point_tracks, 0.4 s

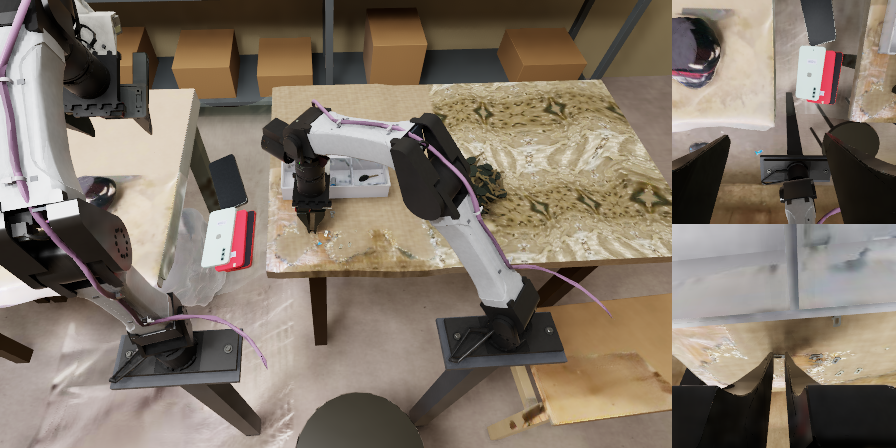R -52 4 913, 0 56 83, 100 3 -2, 10. L -346 -157 666, -6 9 99, 100 -5 6, 87. Camera 777, 1 -55 -83
0: (309.5, 191.4, 0.814)
1: (305.4, 225.5, 0.913)
2: (319.0, 225.9, 0.913)
10: (77.2, 95.5, 0.546)
11: (153.5, 124.2, 0.669)
12: (84.6, 126.8, 0.662)

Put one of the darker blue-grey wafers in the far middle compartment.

0: (312.6, 165.6, 0.742)
1: (301.7, 197.8, 0.848)
2: (313.1, 199.2, 0.850)
10: (77.0, 95.4, 0.546)
11: (153.5, 124.1, 0.669)
12: (84.5, 126.6, 0.662)
